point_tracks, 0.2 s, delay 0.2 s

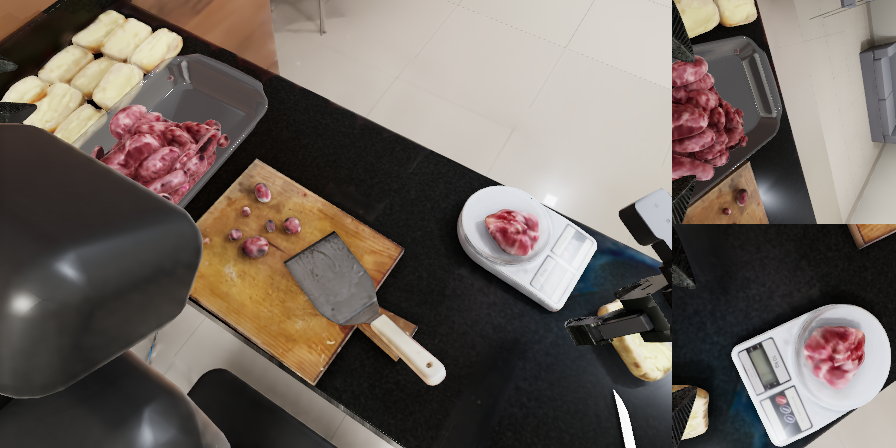R 362 126 675, -14 24 96, 88 -41 23, 85. L -432 -196 690, 68 -12 72, 56 72 -41, 95. Camera 763, 0 -48 -88
0: (654.9, 306.3, 0.560)
1: (560.3, 329.3, 0.663)
2: (616.2, 295.9, 0.687)
10: (-65.4, 81.9, 0.604)
11: (53.2, 114.3, 0.667)
12: (29.2, 67.2, 0.714)

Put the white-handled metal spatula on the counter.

0: (568.6, 278.0, 0.539)
1: (488.7, 311.0, 0.640)
2: (540.7, 273.5, 0.666)
